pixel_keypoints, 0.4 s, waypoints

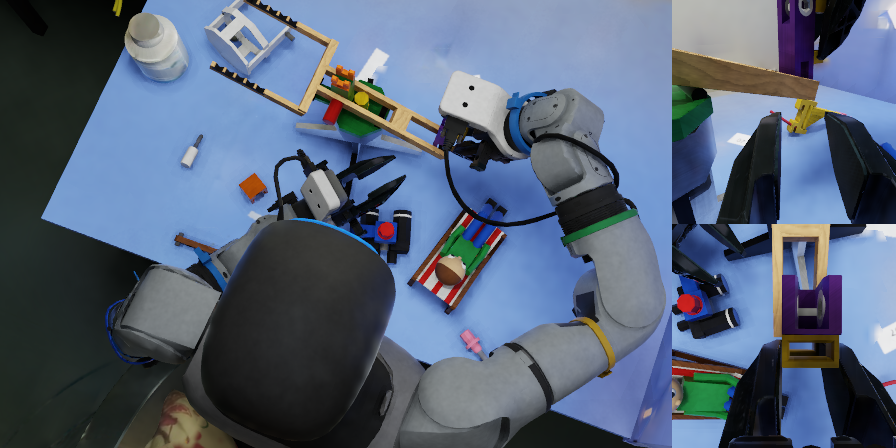R 149 -98 901, -47 2 88, 38 -90 22, 20. L 69 -65 929, 87 -49 -5, 47 86 -20, 24. Camera 1008, 0 -22 -98

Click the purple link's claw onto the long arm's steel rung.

R693361509622392511627370506 L471493500563442501548400500
